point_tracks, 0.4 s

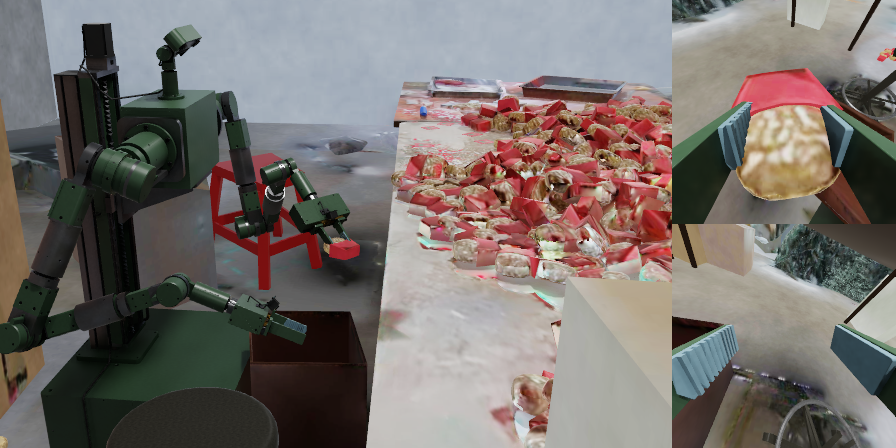R -81 240 1509, 92 38 4, 3 4 -100, 86. L 13 59 1848, 50 79 -37, -78 23 -58, 46. Camera 537, 0 -94 -34
0: (248.4, 312.7, 1.504)
1: (299.7, 328.5, 1.562)
2: (298.6, 338.1, 1.456)
10: (319.0, 211.3, 1.892)
11: (331.1, 249.1, 1.829)
12: (350.3, 243.1, 1.867)

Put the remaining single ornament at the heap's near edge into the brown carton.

0: (248.4, 312.6, 1.503)
1: (299.7, 328.5, 1.561)
2: (298.6, 338.1, 1.456)
10: (309.3, 252.0, 1.847)
11: (326.6, 290.2, 1.794)
12: (333.1, 288.1, 1.806)
